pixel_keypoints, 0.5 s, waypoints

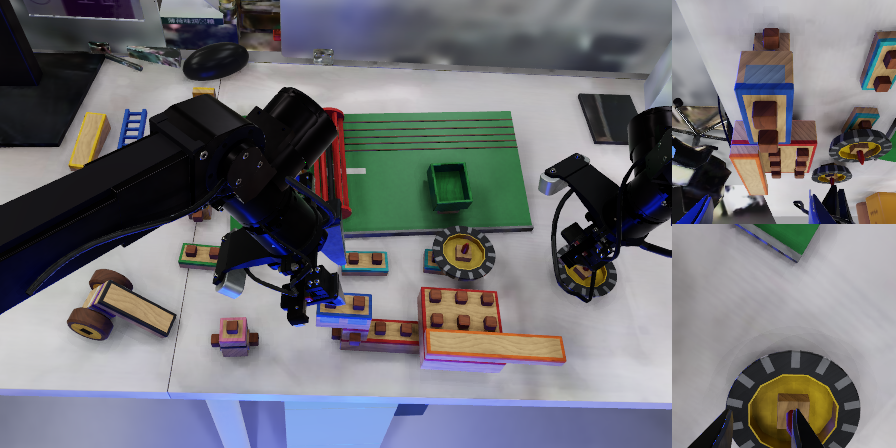R 322 38 773, -16 43 89, 83 -44 36, 28. L 3 58 625, 45 53 72, 3 -81 58, 46. Camera 700, 5 -57 -82

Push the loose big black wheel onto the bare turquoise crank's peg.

R830478472754554475782525478 L445491500504540502502625498
